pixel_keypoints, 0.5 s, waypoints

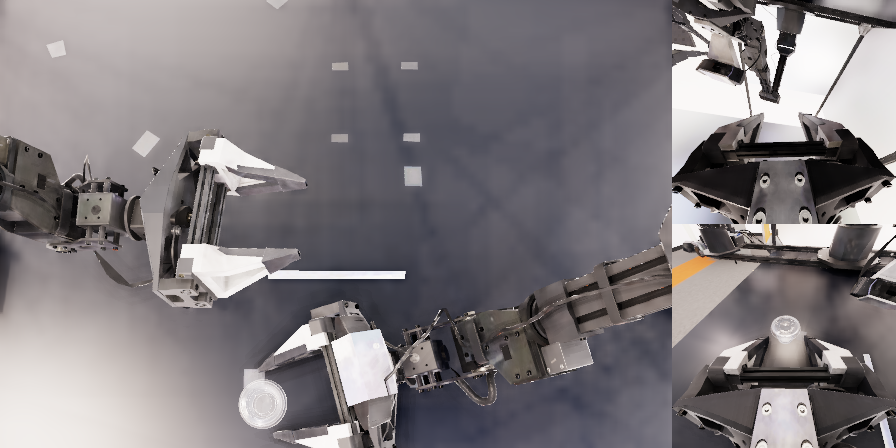R -59 177 767, -89 32 31, -25 -93 26, 60. L -39 -5 639, 97 -2 -24, 9 -91 41, 60. Camera 798, -1 -27 -96

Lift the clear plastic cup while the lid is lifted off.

R542716491440824487423704488 L323489493458420489447550489
